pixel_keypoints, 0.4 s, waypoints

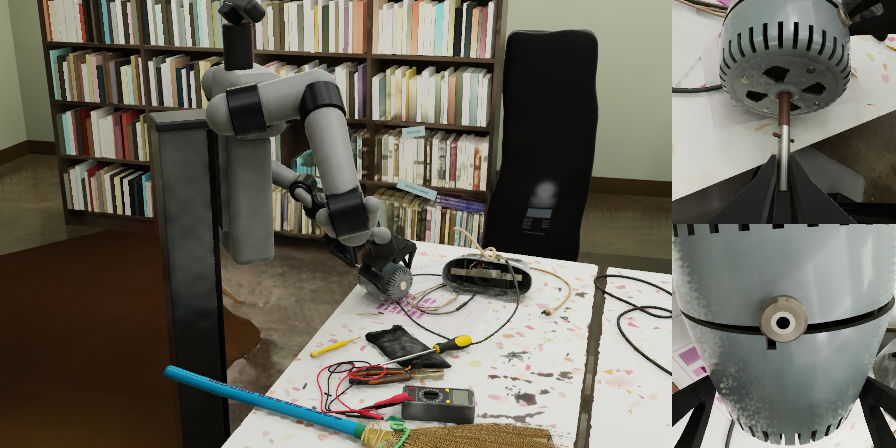R 141 128 1857, 30 74 61, 69 -61 39, 90. L 43 99 1974, 41 78 -48, -67 -10 -74, 8. Base. Camera 826, 0 -94 -34

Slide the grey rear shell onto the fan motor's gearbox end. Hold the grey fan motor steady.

R546523492544599491574556492 L498503500514557501519559498 B500500500
